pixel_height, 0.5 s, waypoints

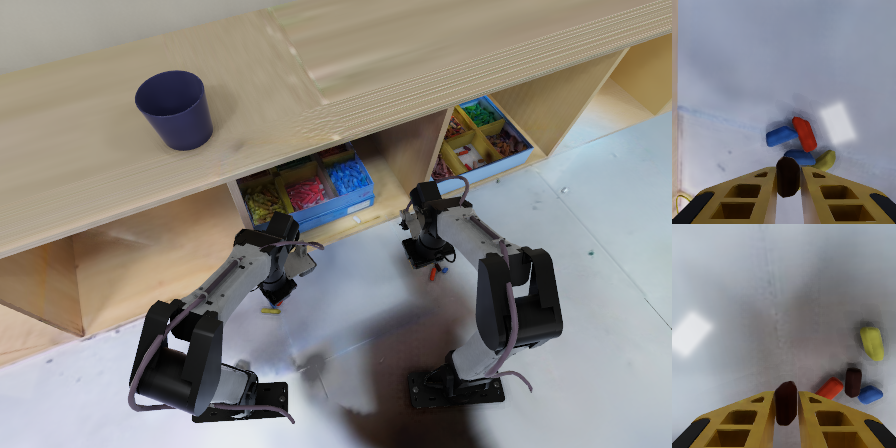R 205 862 398, 1 100 6, 95 -3 31, 10. L -142 854 320, -5 100 7, 63 8 -78, 10. Camera 913, 0 86 50, 100 0 0

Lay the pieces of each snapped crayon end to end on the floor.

R396260074499507505490 L283288066502459492490
